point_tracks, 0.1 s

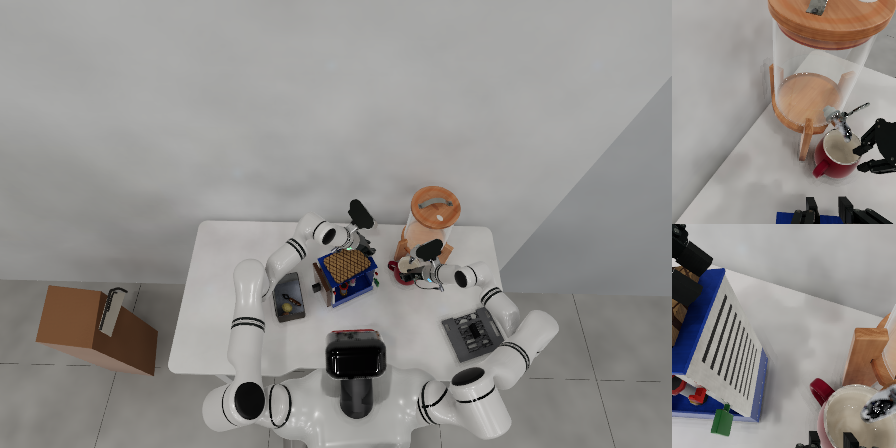R 241 170 1386, -35 11 93, 87 -33 37, 25. L 107 73 1298, 46 19 87, 51 75 -43, 25. Camera 1396, 0 -50 -87
0: (426.1, 273.9, 1.275)
1: (401.1, 276.2, 1.378)
2: (411.8, 271.2, 1.395)
10: (353.6, 241.2, 1.193)
11: (373.3, 252.3, 1.288)
12: (365.6, 241.4, 1.307)

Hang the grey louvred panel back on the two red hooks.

0: (434.9, 275.9, 1.255)
1: (410.5, 280.5, 1.359)
2: (421.6, 275.6, 1.375)
10: (353.5, 241.2, 1.194)
11: (373.2, 252.4, 1.288)
12: (365.4, 241.3, 1.308)
